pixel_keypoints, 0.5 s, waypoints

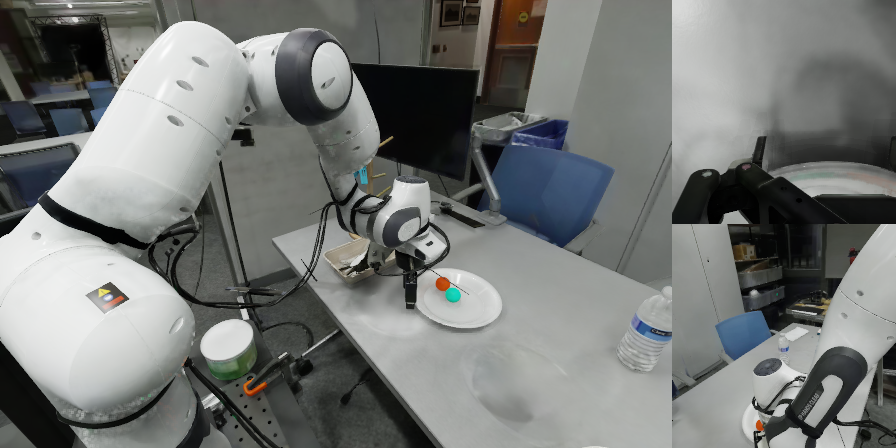R 201 199 901, 10 87 49, 15 -50 86, 88. Camera 641, -6 -87 -50

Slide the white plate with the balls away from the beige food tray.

R598556497593632497595588500
